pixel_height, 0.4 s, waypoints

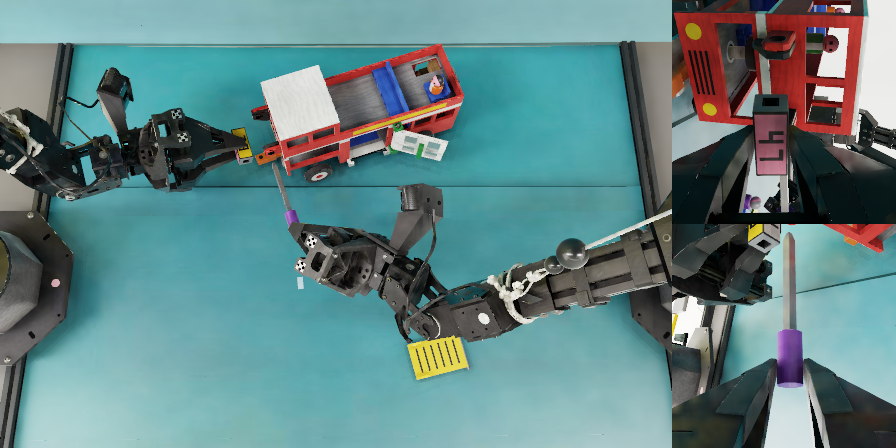R -48 709 209, -74 34 58, 54 82 20, 13. L -137 709 323, 93 22 30, 22 -98 3, 17. Camera 809, -1 96 29, 100 1 0

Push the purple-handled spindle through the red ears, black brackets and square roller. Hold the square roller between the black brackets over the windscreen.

R302229100500500500487 L240136097496497495483
